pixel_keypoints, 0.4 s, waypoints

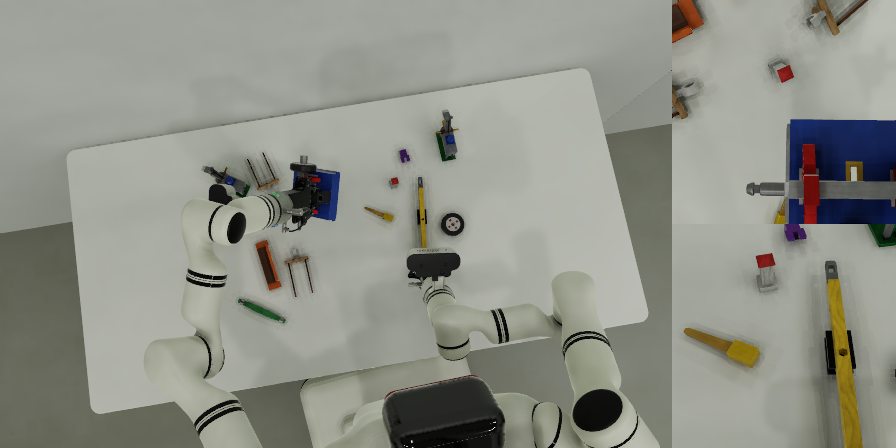R 197 82 1365, -1 -35 94, 100 -4 0, 10. L -42 -50 1191, 42 -14 90, 9 -98 -20, 22. Camera 1385, -1 -16 -99

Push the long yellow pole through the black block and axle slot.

R600583456587549461595546460 L468465500497447501496462498
